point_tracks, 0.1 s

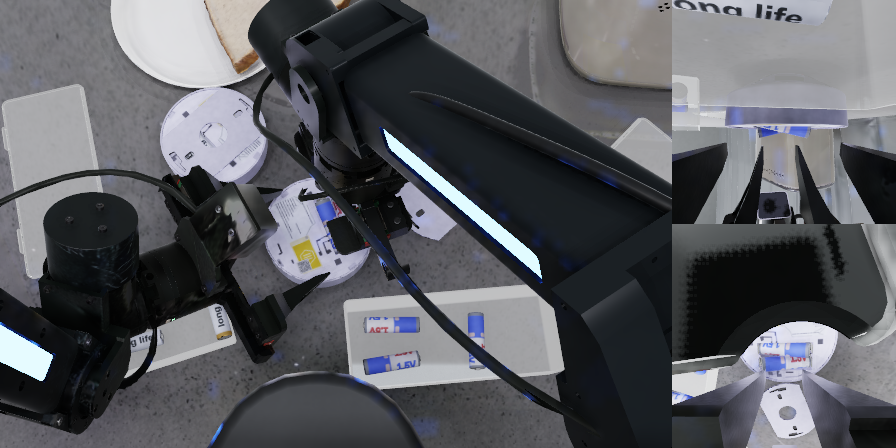R 10 -13 687, -1 32 95, -35 -89 30, 32. L -37 12 689, 79 -30 54, -49 -83 27, 82. Camera 719, 0 -30 -95
0: (351.8, 151.5, 0.573)
1: (359.3, 236.5, 0.679)
2: (337.3, 182.2, 0.695)
10: (164.8, 285.8, 0.624)
11: (264.2, 188.9, 0.702)
12: (321.7, 289.2, 0.675)

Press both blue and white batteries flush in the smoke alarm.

0: (353.0, 150.6, 0.570)
1: (362.4, 234.5, 0.677)
2: (340.7, 179.5, 0.692)
